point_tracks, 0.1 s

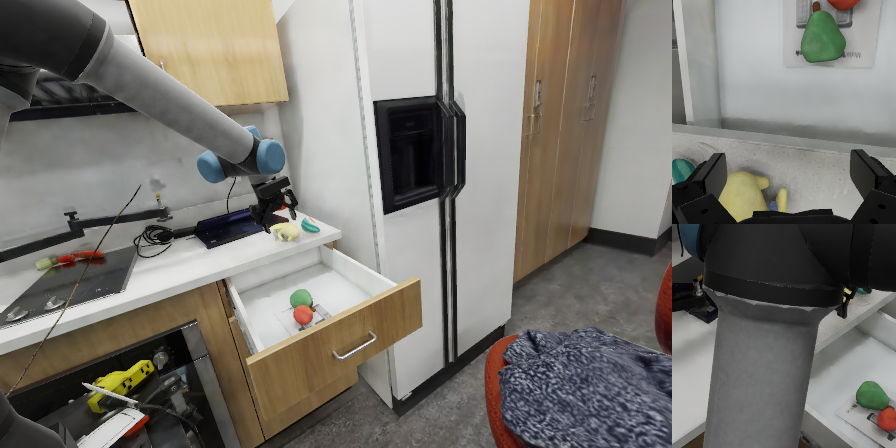R -174 2 883, 25 85 46, -78 46 -42, 85. Camera 355, -13 -94 -32
0: (267.6, 190.5, 0.828)
1: (295.3, 217.2, 0.905)
2: (266.8, 232.5, 0.861)

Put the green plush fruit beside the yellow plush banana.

0: (276.4, 199.8, 0.770)
1: (302.7, 229.5, 0.848)
2: (270.7, 243.3, 0.806)
